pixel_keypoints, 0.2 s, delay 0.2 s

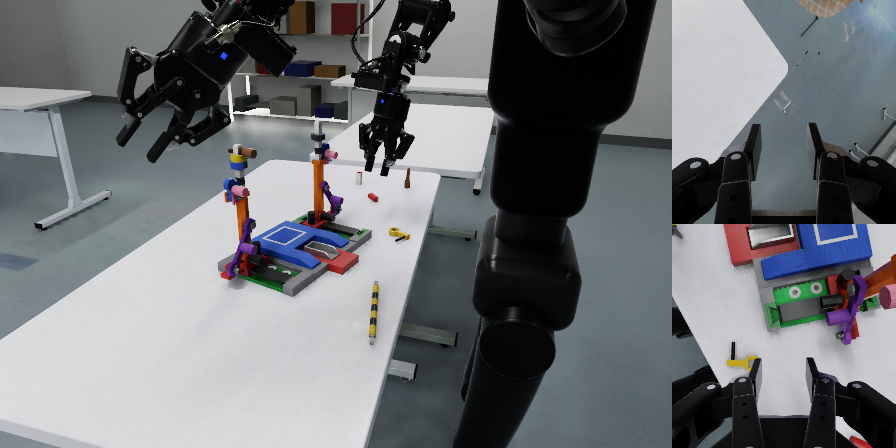R 91 -122 1085, -22 95 20, -72 -30 63, 42. L -231 -94 576, -64 75 15, -61 -39 -69, 38. Camera 470, 0 -92 -40

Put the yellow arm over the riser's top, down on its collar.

R556361517563445518535438507 L366260500282361497329400502
